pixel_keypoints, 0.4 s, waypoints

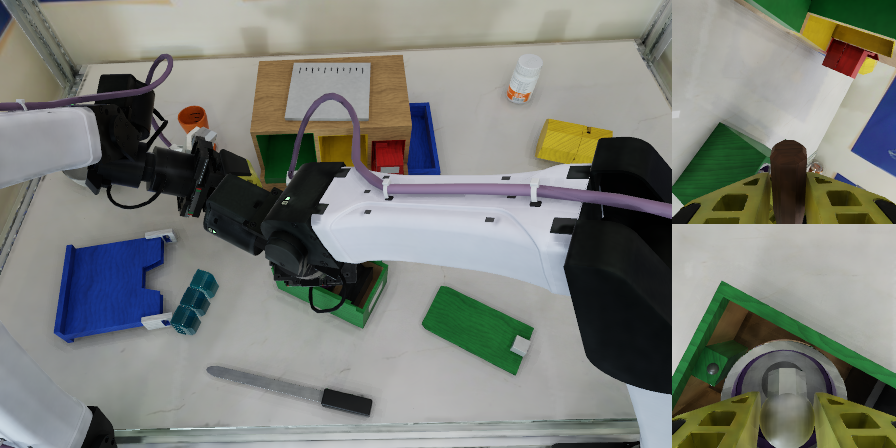R -22 52 632, 6 15 99, 100 -4 -5, 25. L -115 -48 647, 86 16 49, 42 -77 -47, 15. Camera 619, -5 -54 -84

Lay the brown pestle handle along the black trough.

R473542501475555500489554502 L329421501420441506416459494
